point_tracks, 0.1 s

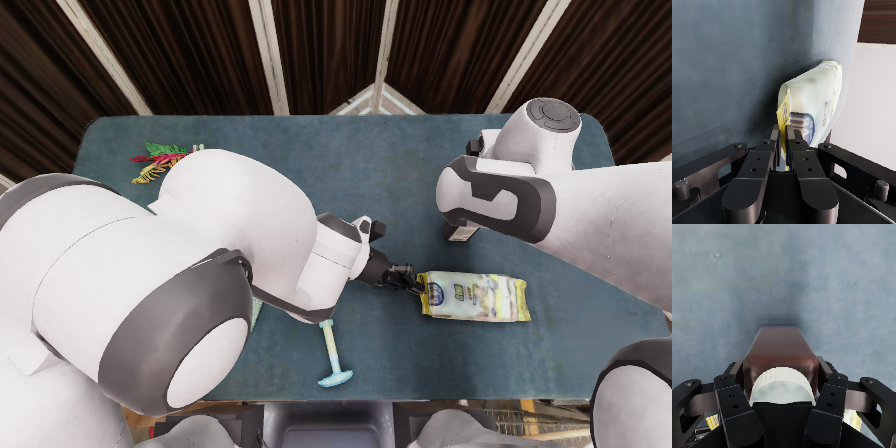R 284 -21 802, 0 37 93, 100 3 -1, 57. L 172 137 822, 84 41 36, 51 -32 -80, 5. Camera 850, 0 -38 -93
0: (492.8, 187.4, 0.690)
1: (452.7, 213.4, 0.802)
2: (489.5, 214.4, 0.801)
10: (371.2, 266.7, 0.778)
11: (419.8, 286.2, 0.812)
12: (412.0, 288.4, 0.832)

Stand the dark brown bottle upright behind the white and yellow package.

0: (493.0, 187.4, 0.690)
1: (446.2, 213.1, 0.802)
2: (496.3, 214.5, 0.801)
10: (371.6, 267.4, 0.780)
11: (422.0, 286.1, 0.810)
12: (409.0, 289.5, 0.842)
